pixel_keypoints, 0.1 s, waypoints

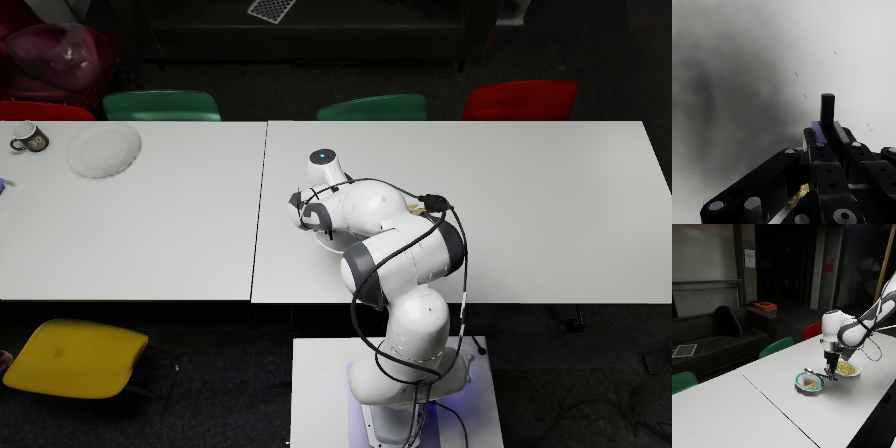R -20 21 1374, 4 57 82, -98 16 -7, 9. Camera 1364, 0 -45 -89

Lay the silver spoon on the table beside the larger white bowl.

R492476498496510498490511498
